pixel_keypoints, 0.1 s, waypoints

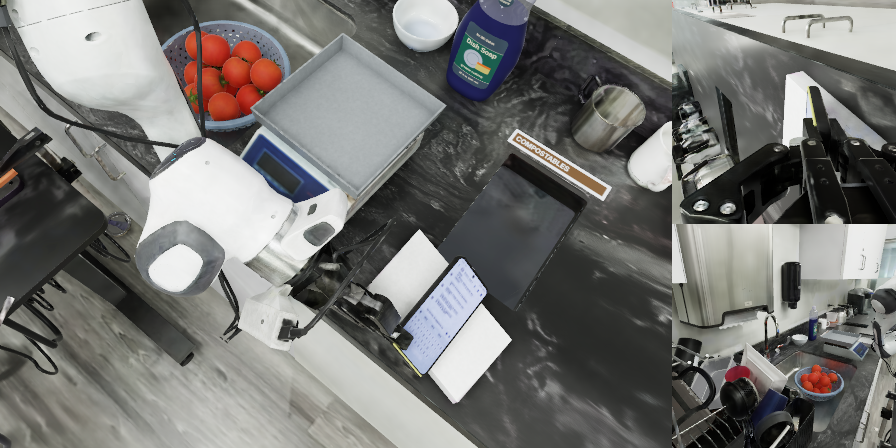R 79 143 610, 72 62 31, -42 4 91, 12. Camera 672, 6 -41 -91

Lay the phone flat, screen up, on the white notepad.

R494586499566671509558667491
